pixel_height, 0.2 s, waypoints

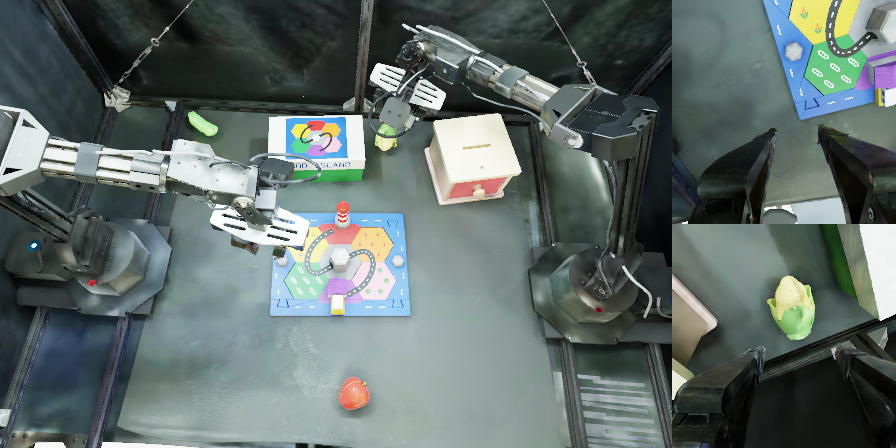R 138 783 615, -13 99 4, -91 -13 39, 55. L -114 734 277, 0 100 -1, 97 0 -24, 31. Camera 890, 1 91 41, 100 -1 0

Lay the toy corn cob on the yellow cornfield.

R390115108501492500501 L266252156500500500501
